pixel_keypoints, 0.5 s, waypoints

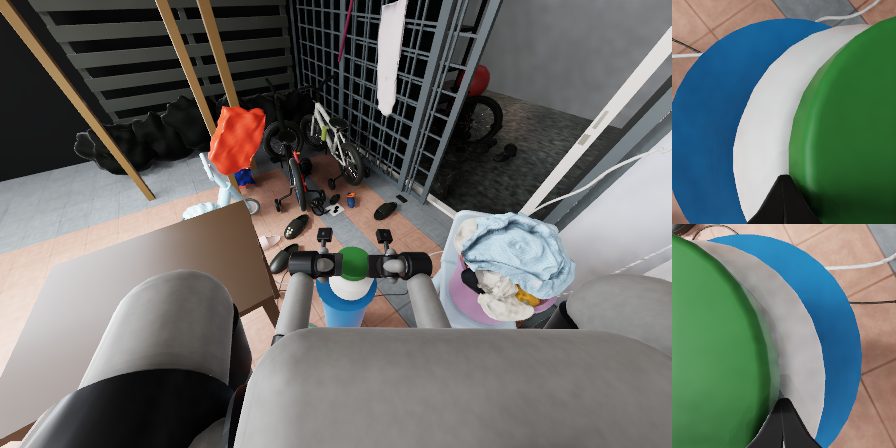R 123 139 745, -24 18 96, 97 4 23, 0. L -11 134 742, 25 17 95, 97 -4 -25, 0. Base. Camera 1281, 0 -69 -73

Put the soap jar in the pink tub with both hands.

R554562500 L485561500500560500494560500 B478491474
